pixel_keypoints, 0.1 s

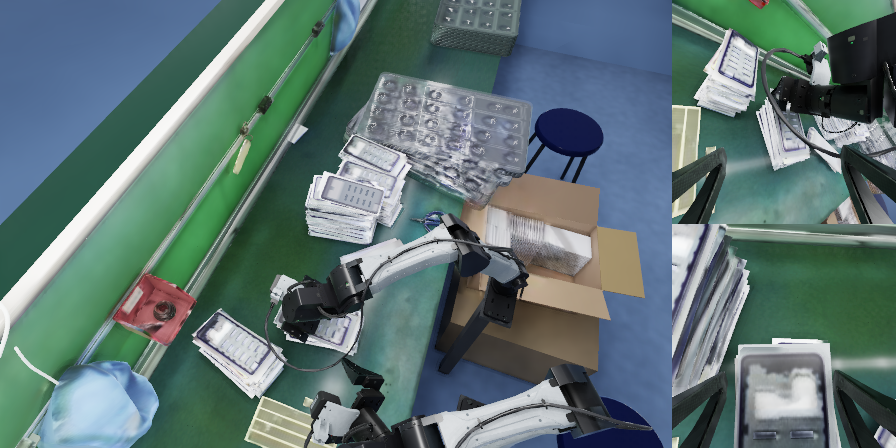R -101 203 1013, -55 23 81, 36 -80 47, 90. L -3 308 818, -52 -41 74, 46 -87 -16, 97. Camera 1075, 0 -56 -83

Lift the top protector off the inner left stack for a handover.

R484623508450659509467601505 L535813500514701499484779501
